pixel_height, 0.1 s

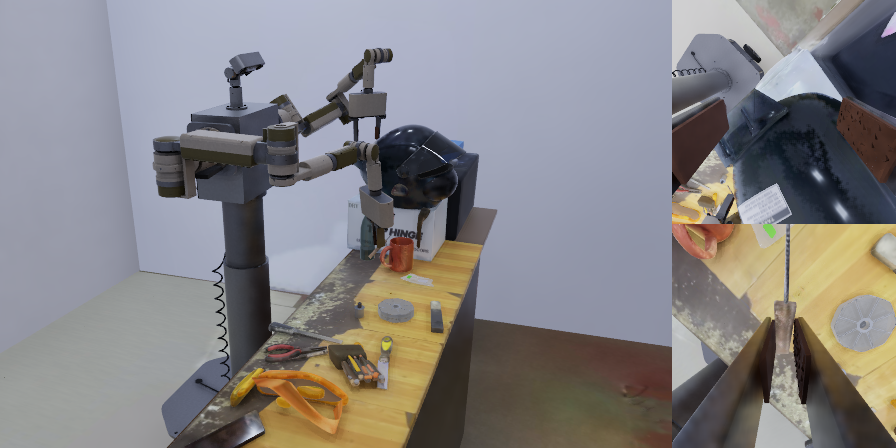R 135 690 1727, 10 99 13, 44 7 -90, 13. L 117 466 2244, -1 100 0, 89 1 45, 84. Camera 872, 0 34 94, 100 0 0

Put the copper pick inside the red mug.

R394233177506489483494 L367137406500500500500
